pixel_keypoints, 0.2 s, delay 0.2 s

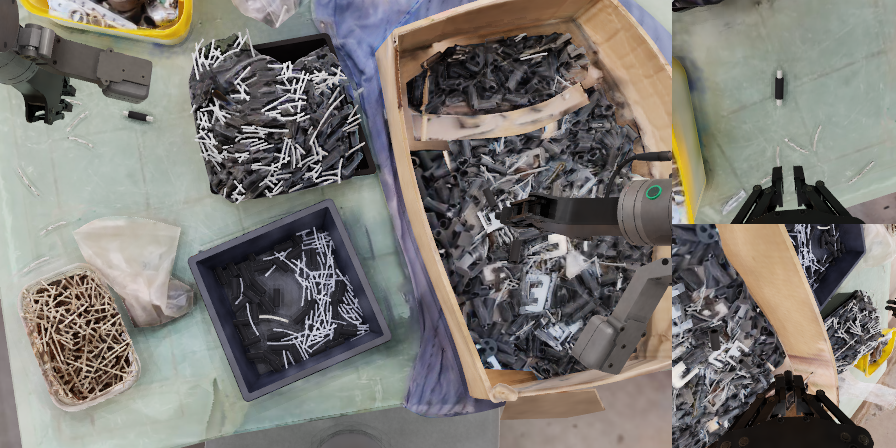R 176 -6 907, -61 0 79, -77 -22 -60, 8. L -306 -142 1038, 6 16 99, -13 98 -15, 11. Camera 1059, 0 -15 -99

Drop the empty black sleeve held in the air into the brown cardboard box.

R772503544683507539670500545 L184249510218317510223284509
